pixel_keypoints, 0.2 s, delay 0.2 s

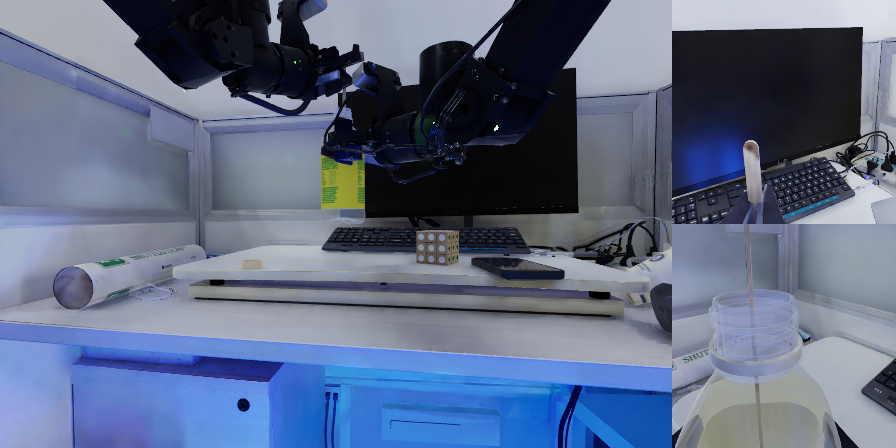R 10 -106 535, -66 -2 75, 75 -2 66, 58. L 13 -209 531, 65 -19 74, 75 2 -66, 4. Camera 145, -1 -100 -3

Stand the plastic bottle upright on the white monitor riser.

R571375500488390504523398496 L448295504513304506504309500
